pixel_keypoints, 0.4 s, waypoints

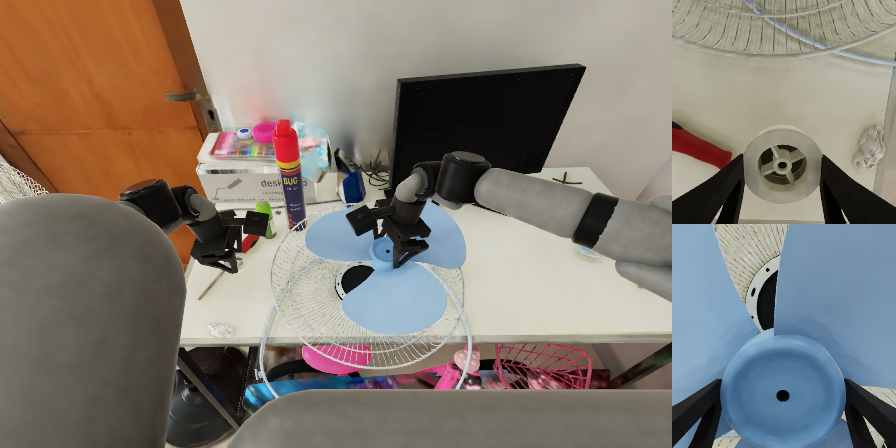R 104 51 664, -20 75 63, -39 -65 65, 74. L -208 74 682, 24 67 71, 1 72 -69, 45. Base. Camera 645, -3 -70 -72

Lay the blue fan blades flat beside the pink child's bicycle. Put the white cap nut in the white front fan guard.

R627455480602537514596507478 L390473474416542500418530455 B500500500
